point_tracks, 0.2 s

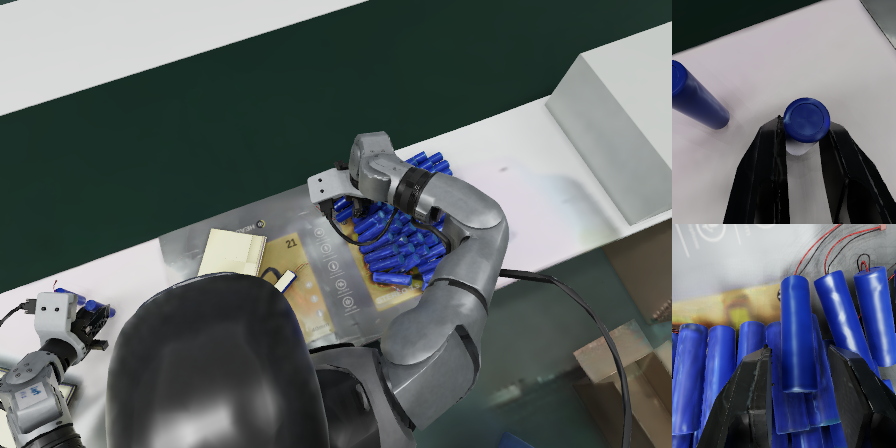R 37 -33 782, -9 39 92, -18 -91 37, 30. L -403 144 734, 6 -44 90, 100 4 -5, 18. Camera 764, -2 -37 -93
0: (366.4, 172.9, 0.672)
1: (359.2, 218.5, 0.773)
2: (353.6, 193.9, 0.791)
10: (53.7, 359.5, 0.626)
11: (110.2, 309.3, 0.733)
12: (88.6, 308.2, 0.735)

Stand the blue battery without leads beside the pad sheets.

0: (365.6, 174.2, 0.676)
1: (358.8, 218.4, 0.777)
2: (353.6, 196.0, 0.794)
10: (56.7, 358.5, 0.630)
11: (107.7, 308.5, 0.737)
12: (96.4, 308.0, 0.738)
